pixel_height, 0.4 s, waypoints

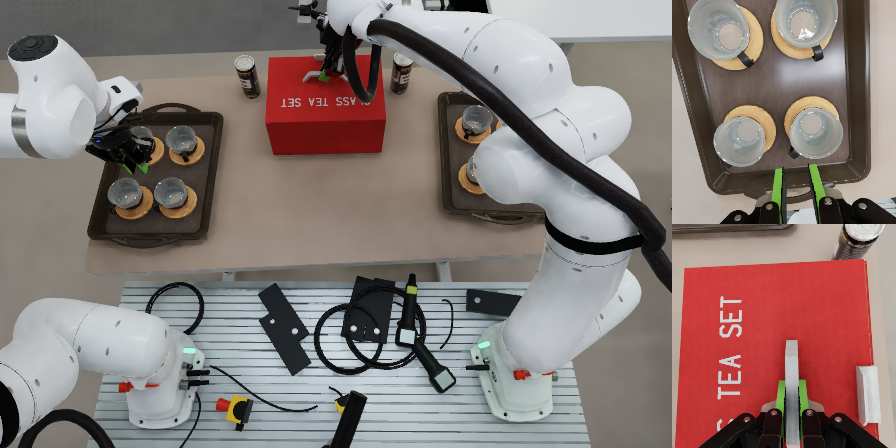R -39 791 767, -41 91 -1, -2 0 100, 13. L -447 788 505, 0 100 0, 100 0 0, 24. Camera 959, -1 91 42, 100 1 0

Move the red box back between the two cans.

R324057170500500501487 L137166171500500500499
